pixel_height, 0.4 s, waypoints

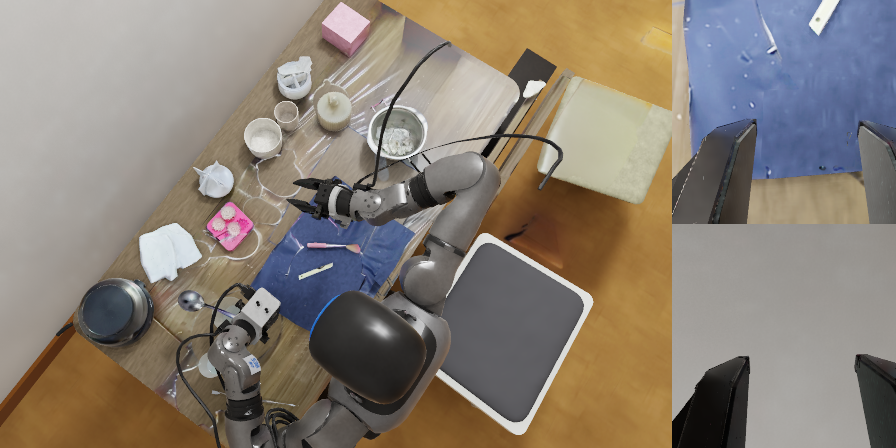R -78 977 313, -86 40 31, -33 1 -94, 32. L -134 1093 114, 36 74 57, 78 10 -62, 31. Camera 1202, 0 97 25, 100 0 0

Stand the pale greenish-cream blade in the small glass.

R313158232498500499499 L283284090487531507499
